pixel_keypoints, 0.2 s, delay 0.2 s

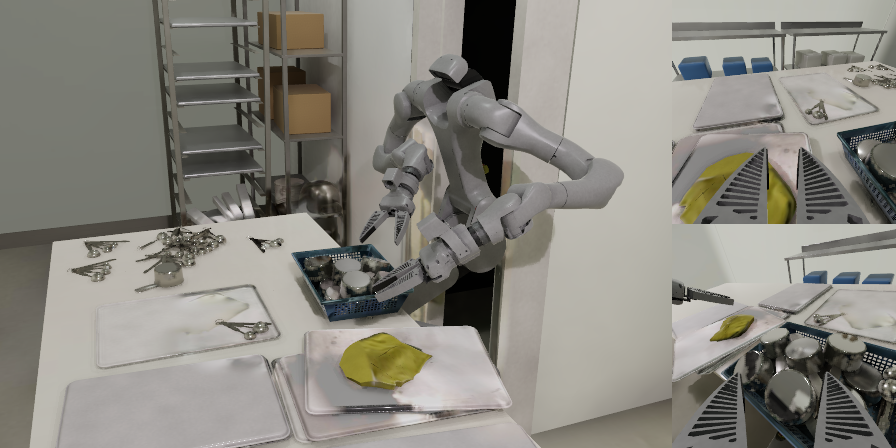R 123 44 1852, -40 73 -55, -82 -3 57, 104. L 103 152 1496, -84 52 16, -4 -35 94, 39. Camera 830, 0 -94 -34

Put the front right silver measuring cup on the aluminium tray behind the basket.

R560478502566525500526522503 L589559500543589502545607498
